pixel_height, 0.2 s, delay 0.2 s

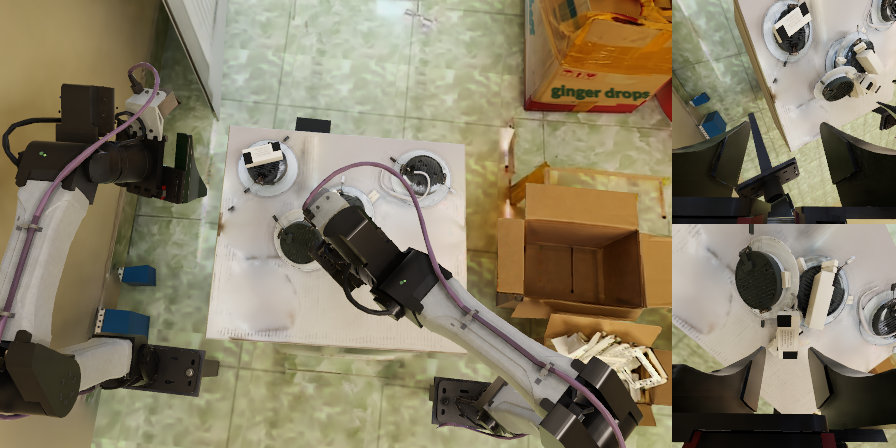R 27 917 189, -36 82 45, 71 -7 70, 53. L -249 852 291, 46 82 34, 88 -35 -33, 86. Camera 1037, 0 97 25, 100 0 0

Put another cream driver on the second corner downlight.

R350251096500500500499 L179182185500500500501
